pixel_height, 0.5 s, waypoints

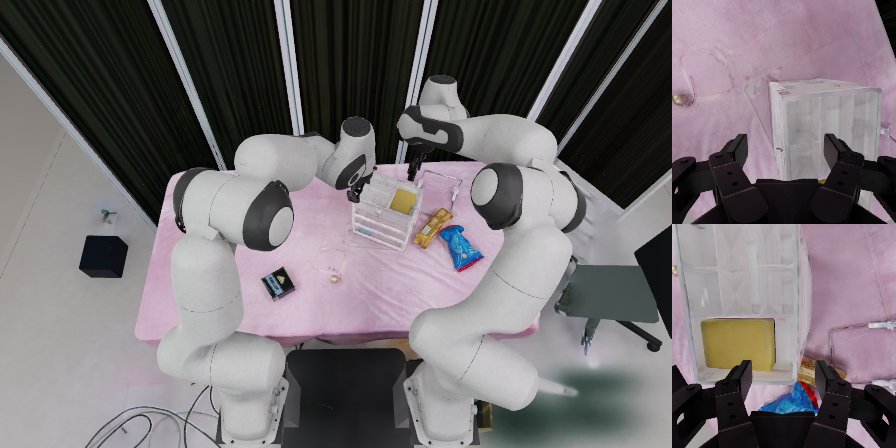R 228 1045 814, -10 98 -16, 44 19 88, 54. L 54 1041 740, 7 99 13, 47 -15 87, 66. Camera 1350, -2 86 51, 100 3 0

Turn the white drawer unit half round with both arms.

R416169290494497502482 L363191297501495500470
